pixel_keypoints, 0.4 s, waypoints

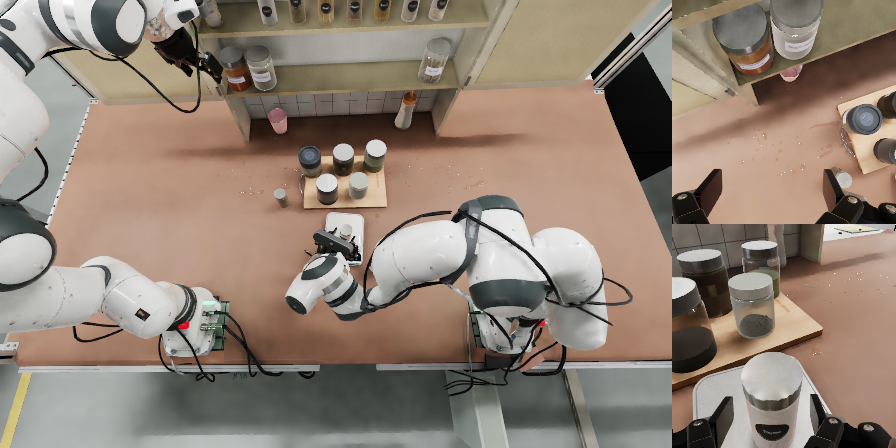R 30 37 1016, 39 -51 77, 89 42 -17, 64. L -351 -394 771, 10 12 99, 94 31 -13, 84. Camera 1048, -1 -36 -93

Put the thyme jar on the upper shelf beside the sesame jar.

R498543512505510509516518516 L342233500389290500353274501
